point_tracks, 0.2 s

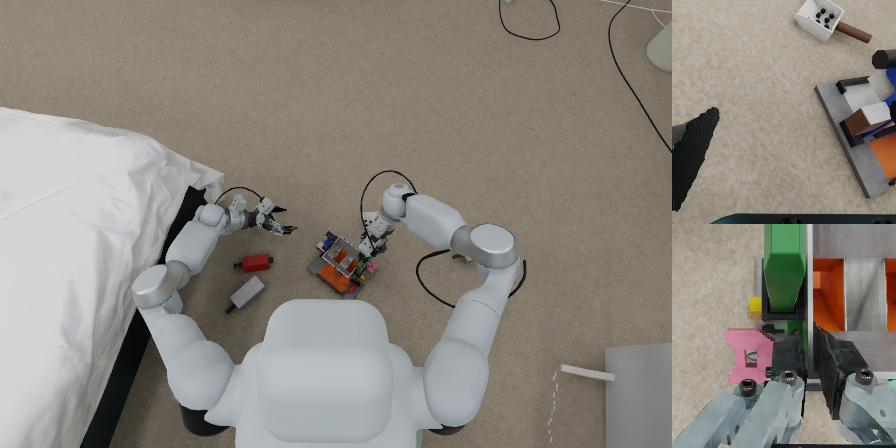R 89 129 1384, -33 67 67, -77 -60 23, 12. L -157 -17 1442, 81 -1 58, 44 66 -61, 101. Camera 1495, 0 -34 -94
0: (375.8, 239.0, 1.304)
1: (365.6, 264.5, 1.381)
2: (358.4, 258.8, 1.388)
10: (261.2, 219.3, 1.373)
11: (298.6, 230.5, 1.406)
12: (285.9, 208.4, 1.479)

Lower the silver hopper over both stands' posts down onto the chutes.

0: (377.3, 236.1, 1.287)
1: (367.0, 262.2, 1.363)
2: (359.3, 256.0, 1.370)
10: (255.9, 223.4, 1.364)
11: (292.4, 237.1, 1.405)
12: (280.3, 213.0, 1.474)
